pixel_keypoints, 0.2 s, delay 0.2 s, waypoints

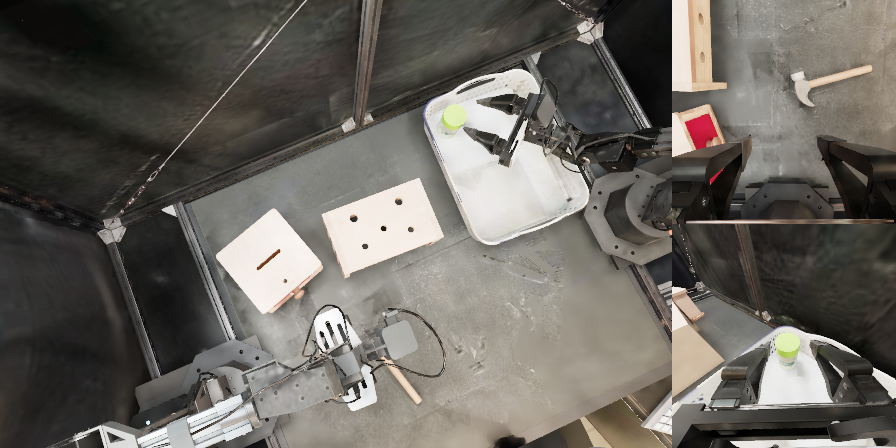R 284 -220 997, -86 -38 32, 45 -88 16, 58. L 23 211 833, 19 8 98, 40 91 -15, 59. Camera 1058, 0 -17 -99

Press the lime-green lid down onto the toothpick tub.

R708360453638356453655302454 L501704500524719499503650500
